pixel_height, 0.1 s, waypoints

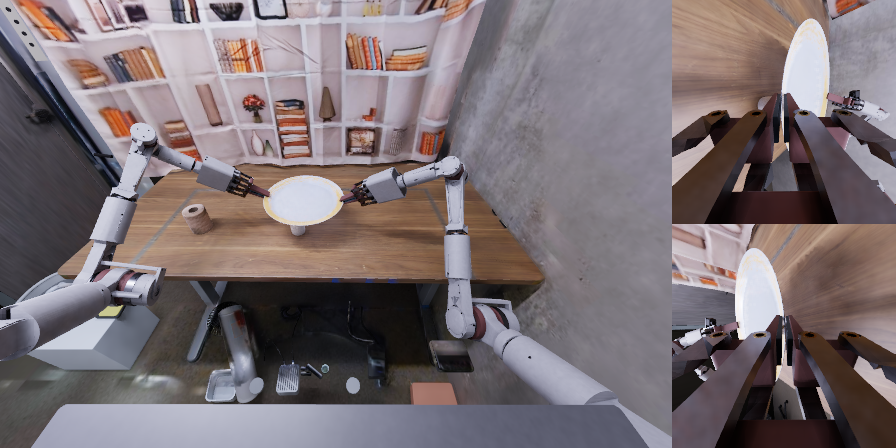R 30 431 603, -75 56 36, 57 82 -6, 3. L -236 426 627, 80 57 16, 59 -81 -7, 3. Base. Head 0 42. Camera 570, 0 66 75, 100 0 0

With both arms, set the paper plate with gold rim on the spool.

R343200139501500500497 L262195143498500500497 B500500500 E500499
